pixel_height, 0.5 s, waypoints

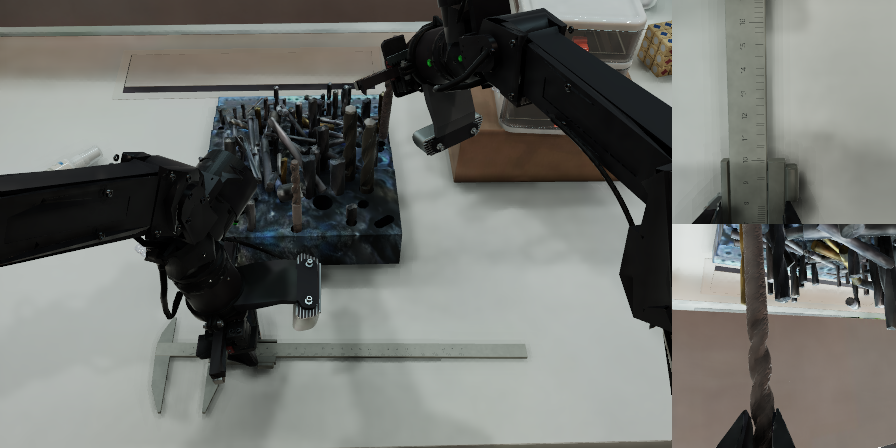R 71 537 720, -40 59 70, -86 1 -50, 11. L -87 704 445, 29 96 -2, 0 -2 -100, 29. Camera 718, 0 75 66, 100 -1 0

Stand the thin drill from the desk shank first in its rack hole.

R394068173499497500489 L251347014500500500489
